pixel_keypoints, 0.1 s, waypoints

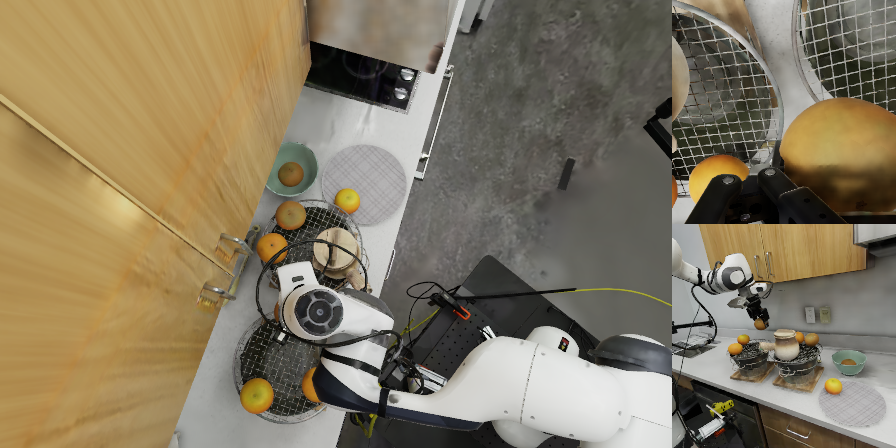R -97 188 1009, -21 18 96, -51 82 -27, 70. Camera 1510, 0 -27 -96

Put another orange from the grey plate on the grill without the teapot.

R442670514443650507430680517
